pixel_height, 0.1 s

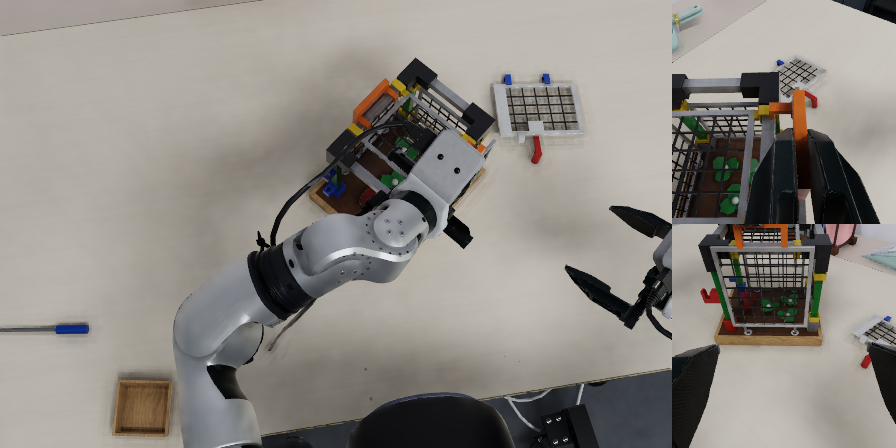R 281 763 210, -73 29 62, 65 1 76, 83. L 137 739 286, 58 50 65, 74 1 -67, 7. Camera 938, 0 96 29, 100 0 0

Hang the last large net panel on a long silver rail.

R597242175500500500501 L456164192499500500493
